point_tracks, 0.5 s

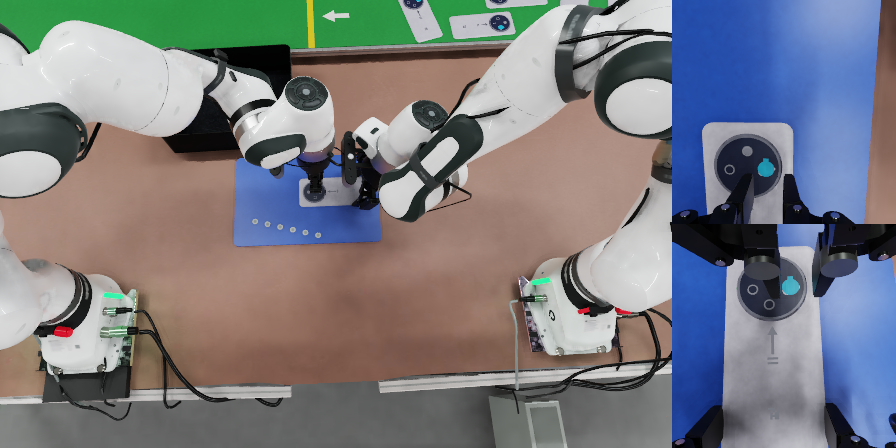R 48 -83 1099, -34 30 89, -4 -95 30, 73. L -47 -106 1076, 1 31 95, -4 -95 31, 24. Camera 1029, 0 -31 -95
0: (376.5, 170.0, 0.992)
1: (356.7, 208.0, 1.085)
2: (354.7, 172.4, 1.113)
10: (313.8, 157.0, 0.961)
11: (316.2, 171.0, 1.082)
12: (316.7, 188.1, 1.069)

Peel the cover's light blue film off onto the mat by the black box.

0: (377.4, 170.2, 0.992)
1: (357.5, 205.6, 1.087)
2: (355.8, 175.1, 1.111)
10: (311.6, 159.3, 0.965)
11: (313.9, 173.2, 1.086)
12: (314.4, 190.0, 1.073)
